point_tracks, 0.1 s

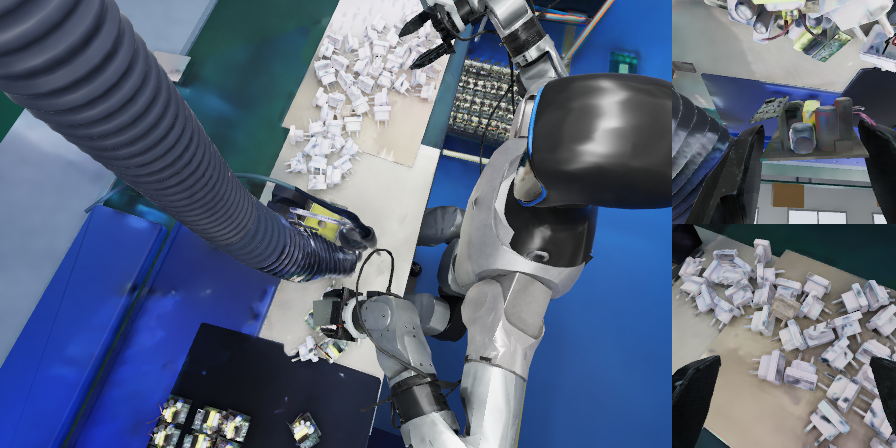R 149 -358 734, -78 36 51, -17 -91 38, 82. L -19 158 638, -57 16 81, -14 95 -28, 48. Camera 758, 0 -32 -95
0: (465.1, 10.7, 0.674)
1: (415.0, 67.9, 0.715)
2: (402.5, 31.8, 0.754)
10: (368.1, 316.0, 0.541)
11: (322.3, 332.4, 0.629)
12: (327.9, 293.5, 0.648)

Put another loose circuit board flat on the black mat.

10: (366.4, 316.8, 0.540)
11: (322.8, 320.5, 0.634)
12: (324.6, 306.0, 0.641)
